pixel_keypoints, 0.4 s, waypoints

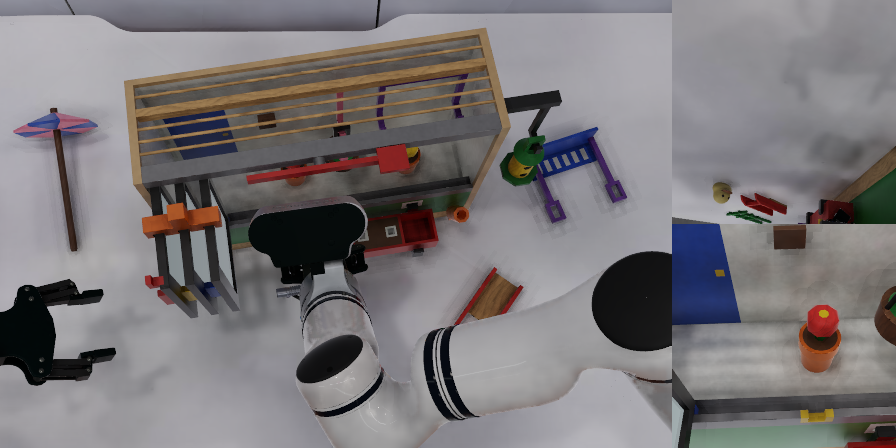R -18 25 833, -9 -30 95, 99 -16 5, 16. L -234 99 730, 84 -6 54, -31 -87 38, 54. Camera 868, 0 -30 -96

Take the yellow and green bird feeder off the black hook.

R501605477471544479508535479 L131680500252598501267709499
